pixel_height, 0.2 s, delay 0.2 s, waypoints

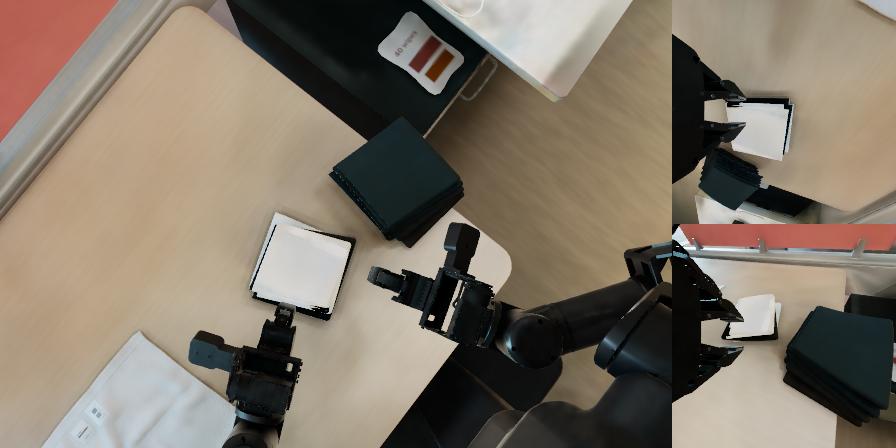R 93 1006 -44, -54 82 20, 77 57 -29, 39. L -86 1031 -117, 10 90 42, 21 -43 88, 35. Camera 1137, 1 100 5, 100 -1 0

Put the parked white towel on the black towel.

R383278131500500500501 L277342166519500496501
